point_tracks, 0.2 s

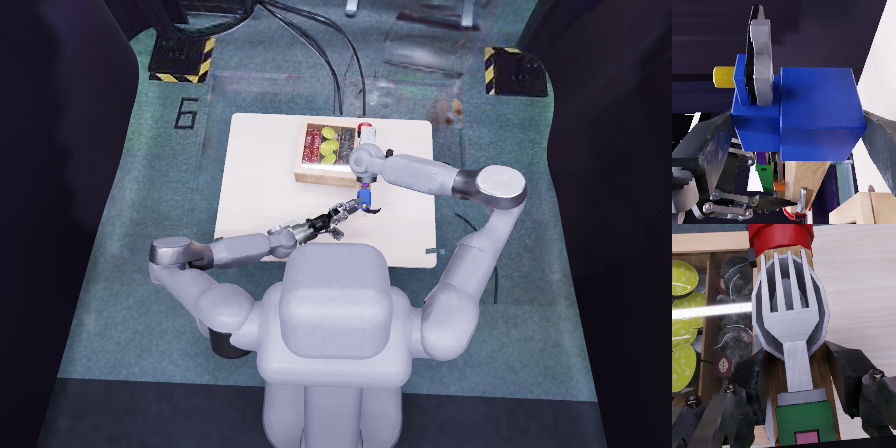R 100 -248 1354, 5 -25 97, 100 2 -4, 40. L 83 -71 1309, 89 -46 8, 4 24 97, 74. Camera 1374, 0 -30 -95
0: (365.9, 155.0, 1.238)
1: (356.3, 151.9, 1.355)
2: (373.7, 152.2, 1.353)
10: (329.0, 219.0, 1.300)
11: (360.7, 206.7, 1.355)
12: (361.4, 198.2, 1.264)

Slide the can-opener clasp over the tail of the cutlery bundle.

0: (365.9, 154.2, 1.237)
1: (362.1, 151.1, 1.353)
2: (367.9, 151.2, 1.352)
10: (329.1, 218.9, 1.300)
11: (360.9, 204.9, 1.335)
12: (361.3, 200.1, 1.284)
